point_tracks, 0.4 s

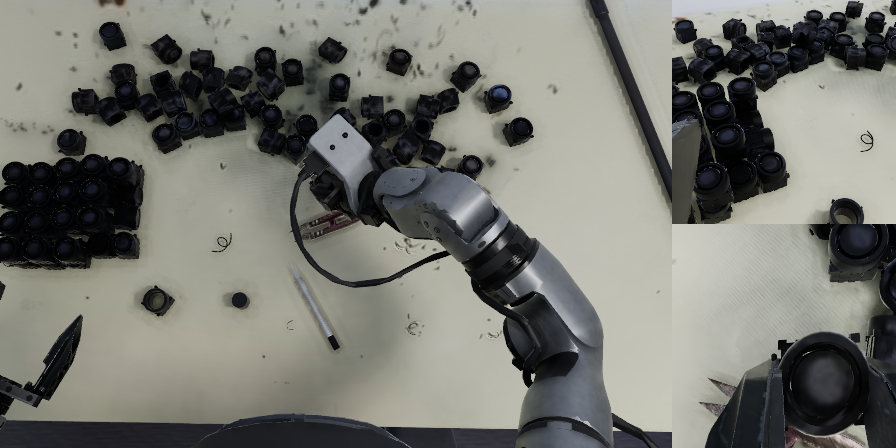R -13 -50 701, -55 -16 82, 66 -69 31, 26. L -285 81 541, 35 -81 47, 93 35 -9, 80. Camera 731, 0 -24 -97
0: (385.8, 194.4, 0.602)
1: (312.6, 195.9, 0.694)
2: (337.6, 170.9, 0.708)
10: (-50.1, 434.4, 0.484)
11: (81.8, 328.9, 0.536)
12: (-11.5, 290.7, 0.545)

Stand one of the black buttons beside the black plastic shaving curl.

0: (291.9, 223.3, 0.591)
1: (236.2, 229.6, 0.687)
2: (253.6, 201.6, 0.697)
